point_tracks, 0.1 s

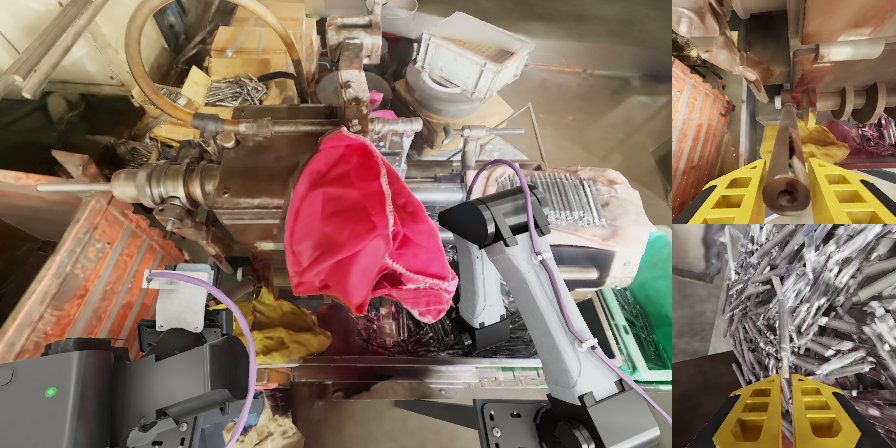R 225 135 789, -15 -26 95, 48 82 30, 4. L -185 127 452, -2 -24 97, 100 5 3, 26. Camera 539, -1 -48 -88
0: (447.4, 299.9, 0.674)
1: (422.3, 273.3, 0.786)
2: (426.0, 280.4, 0.793)
10: (167.4, 367.1, 0.335)
11: (225.3, 311.3, 0.453)
12: (193.7, 310.0, 0.451)

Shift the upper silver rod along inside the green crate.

0: (446.5, 299.9, 0.674)
1: (419.7, 274.5, 0.785)
2: (422.8, 280.5, 0.791)
10: (167.5, 367.1, 0.336)
11: (216.5, 310.9, 0.452)
12: (202.7, 310.4, 0.452)
